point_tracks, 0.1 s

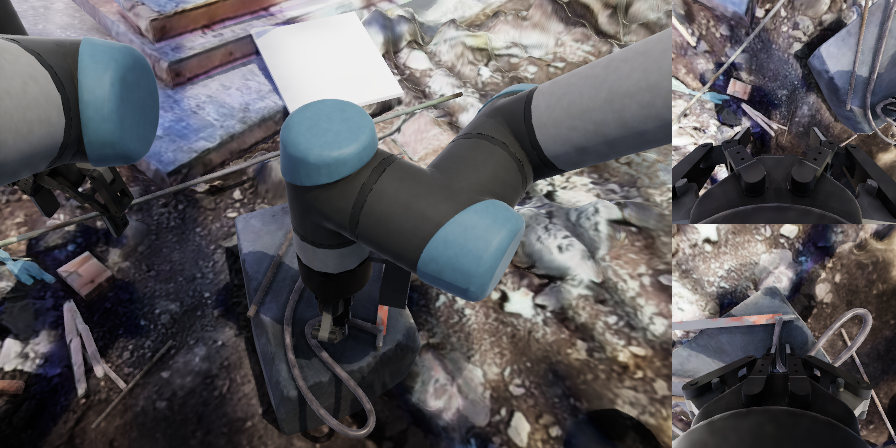R 4 114 637, 4 63 78, -23 76 -60, 10. L -281 -7 599, 4 64 77, 94 23 -24, 85. Camera 682, 0 -70 -72
0: (335.5, 262.6, 0.544)
1: (342.3, 309.2, 0.646)
2: (336.5, 331.5, 0.628)
10: (34.0, 135.2, 0.507)
11: (124.2, 228.5, 0.587)
12: (46.1, 207.1, 0.612)

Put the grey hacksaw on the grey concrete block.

0: (335.8, 262.9, 0.544)
1: (341.9, 312.1, 0.644)
2: (337.5, 328.9, 0.631)
10: (34.1, 135.2, 0.507)
11: (124.4, 228.6, 0.587)
12: (45.9, 207.0, 0.612)
